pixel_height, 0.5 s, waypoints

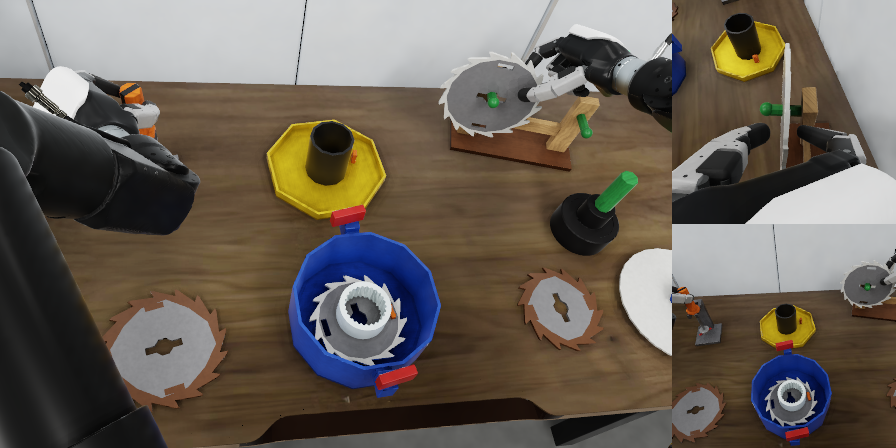R 363 569 624, -72 70 2, 10 8 99, 26, tips -5 119 183, -5 164 178, -14 122 115, -33 124 111, -52 127 109. L -170 537 488, 34 57 75, -89 -7 45, 24, tips 9 121 179, 7 164 176, 17 124 114, 36 124 110, 55 128 108. Camera 724, 12 84 53, 99 -14 0

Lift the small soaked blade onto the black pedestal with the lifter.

R552072185500500500507t500500500m500500500 L134100187500500500476t500500500i500500500l500500500
